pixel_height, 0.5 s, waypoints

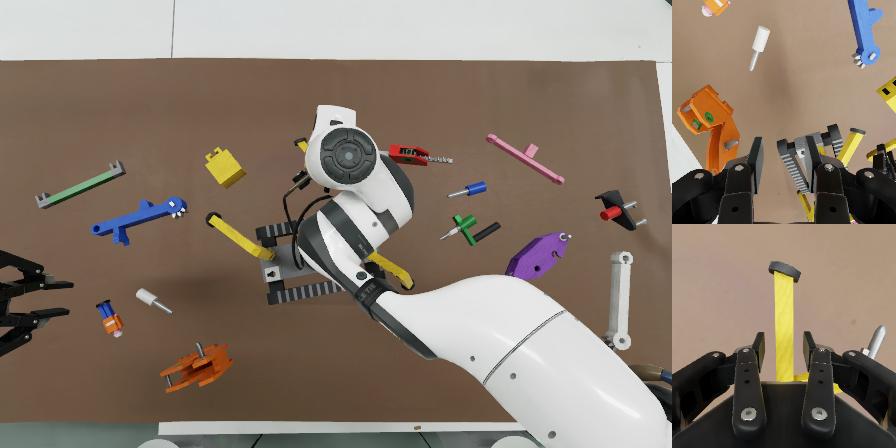R -35 730 216, -16 95 26, 78 -4 63, 40. L -382 486 -48, 32 95 2, 14 -7 99, 34. Camera 748, 0 99 11, 100 0 0

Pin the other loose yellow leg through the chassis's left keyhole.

R319163023500500501460 L059298262500500500501
